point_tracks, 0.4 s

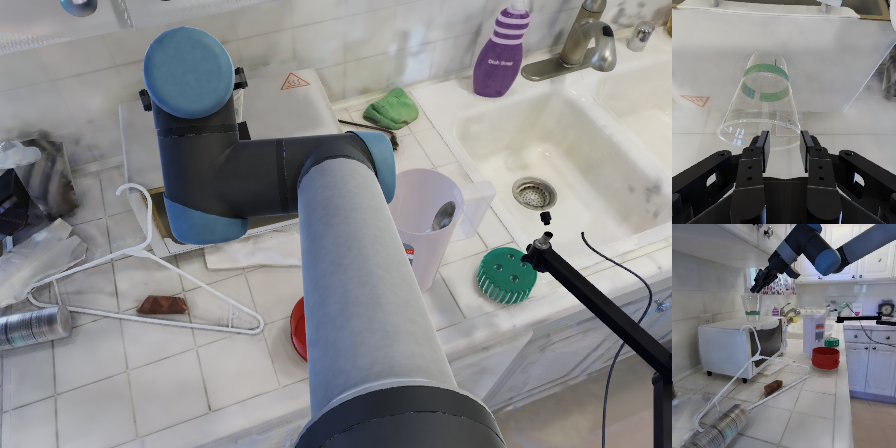R -195 -182 711, -24 -18 95, -94 28 -19, 28. Camera 812, 0 -58 -81
0: (193.8, 86.4, 0.597)
1: (213.0, 89.1, 0.716)
2: (178.5, 97.3, 0.707)

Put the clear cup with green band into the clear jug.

0: (188.5, 87.2, 0.598)
1: (207.2, 90.0, 0.717)
2: (172.6, 97.8, 0.707)
